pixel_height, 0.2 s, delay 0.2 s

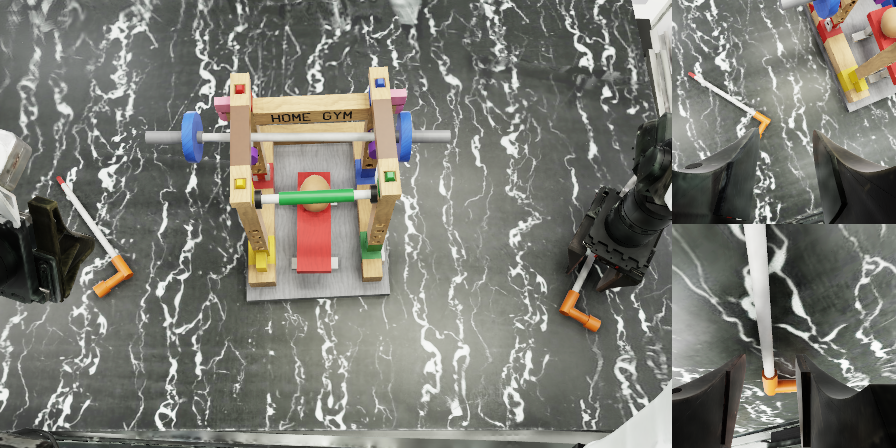R 365 784 218, 6 100 -3, 84 -7 -54, 39. L -258 555 189, 30 59 75, 95 -9 -31, 40. Camera 803, 2 94 34, 100 -2 0

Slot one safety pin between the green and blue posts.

R587271017500500503499 L065235248500500500501
